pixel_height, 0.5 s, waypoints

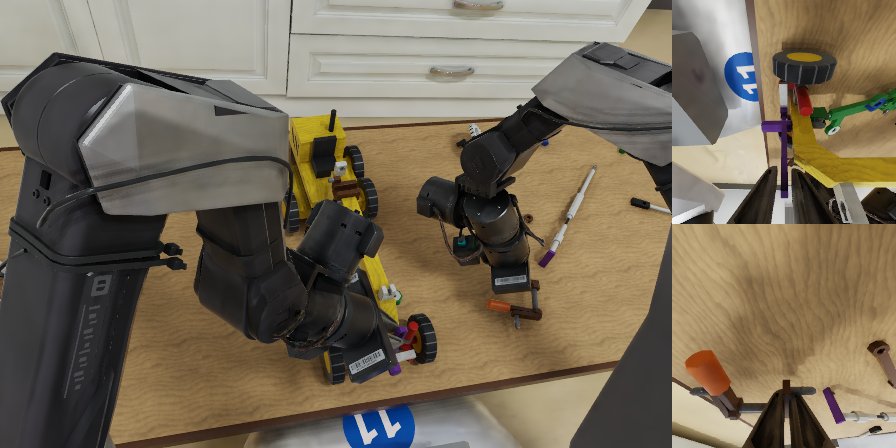R 350 660 390, 55 83 -4, 12 -3 99, 6. L 132 570 253, 66 73 19, -27 0 96, 15. Camera 992, 10 81 57, 99 -12 0

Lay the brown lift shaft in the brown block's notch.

R496242382522512510494 L383329435500500500499
